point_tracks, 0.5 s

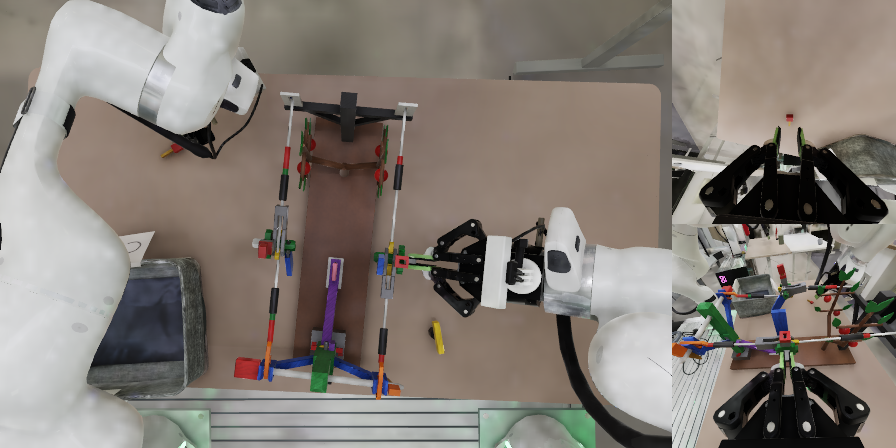R 115 53 643, -85 -7 52, 8 -100 -1, 10. L -270 -165 793, -38 26 88, 50 86 -4, 31. Camera 852, -2 -2 -100
0: (505.9, 272.0, 0.581)
1: (416.4, 271.9, 0.643)
2: (418.1, 250.9, 0.643)
10: (188.5, 94.1, 0.687)
11: (189.0, 142.0, 0.792)
12: (174.7, 117.1, 0.794)

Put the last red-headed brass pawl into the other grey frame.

0: (505.9, 272.1, 0.581)
1: (416.6, 268.5, 0.643)
2: (417.8, 254.4, 0.643)
10: (189.0, 97.7, 0.701)
11: (190.1, 144.6, 0.806)
12: (175.7, 120.3, 0.808)
